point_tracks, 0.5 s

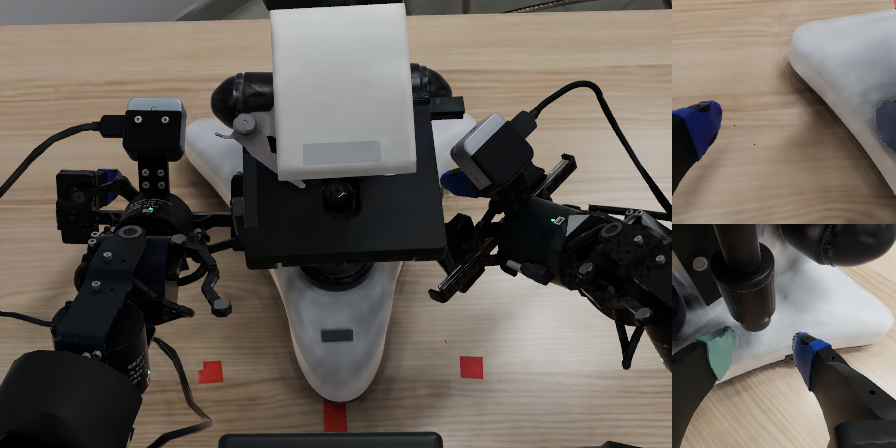R 77 -21 872, -64 -27 72, 68 -63 37, 38. L -136 -36 908, 2 -37 93, 100 3 -1, 99. Camera 818, 0 -52 -85
0: (543.3, 239.1, 0.787)
1: (406.3, 220.8, 0.862)
2: (451.9, 176.9, 0.883)
10: (153.1, 234.6, 0.797)
11: (247.5, 183.9, 0.908)
12: (109.2, 179.8, 0.909)

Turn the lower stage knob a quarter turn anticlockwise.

0: (509.8, 249.0, 0.789)
1: (387.1, 214.5, 0.871)
2: (436.1, 180.4, 0.889)
10: (157.6, 246.6, 0.799)
11: (253.1, 201.5, 0.911)
12: (114.8, 196.4, 0.913)
